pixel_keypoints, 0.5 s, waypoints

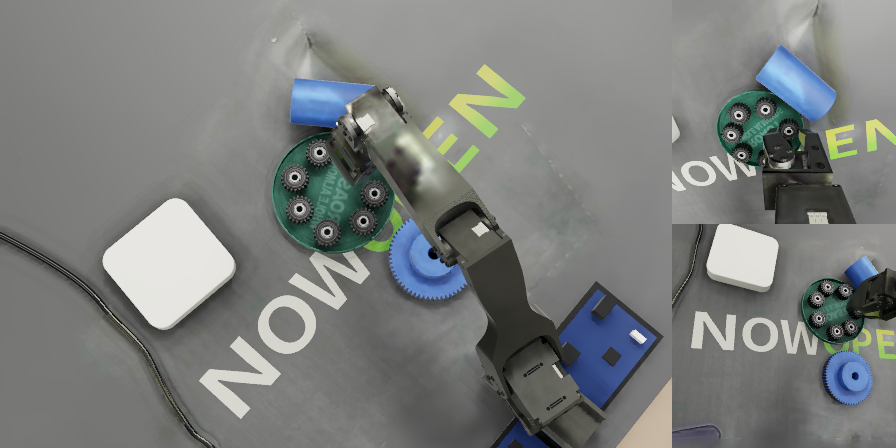R 15 -44 713, 0 19 98, 84 -54 10, 19. Camera 714, 0 -19 -98

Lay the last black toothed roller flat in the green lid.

R526326496476447494568359500
